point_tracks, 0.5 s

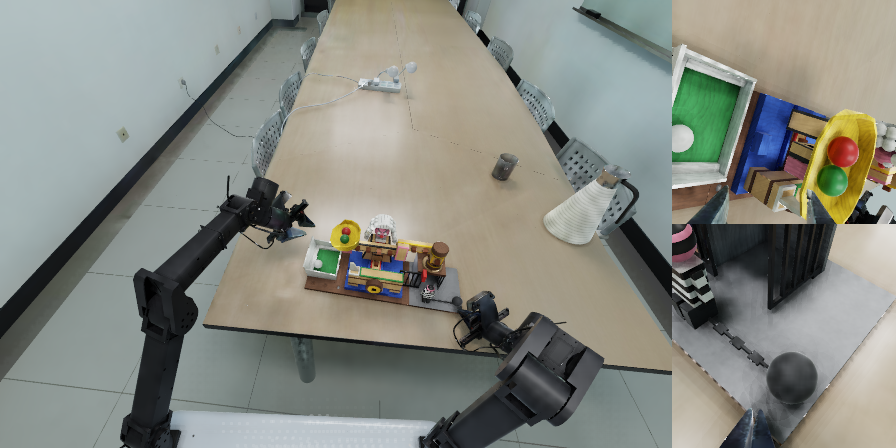R 363 255 844, -42 -23 88, 87 -37 32, 0. L -83 15 858, 67 23 71, 67 -59 -44, 38. Camera 820, 2 -67 -74
0: (500.6, 336.2, 0.738)
1: (459.8, 314.4, 0.841)
2: (464.9, 311.1, 0.847)
10: (273.8, 218.8, 0.773)
11: (313.8, 223.1, 0.845)
12: (301.2, 234.7, 0.871)

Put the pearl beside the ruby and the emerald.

0: (500.6, 336.1, 0.738)
1: (459.8, 314.4, 0.841)
2: (464.9, 311.1, 0.847)
10: (269.1, 219.8, 0.768)
11: (305.3, 224.3, 0.856)
12: (294.0, 240.6, 0.863)
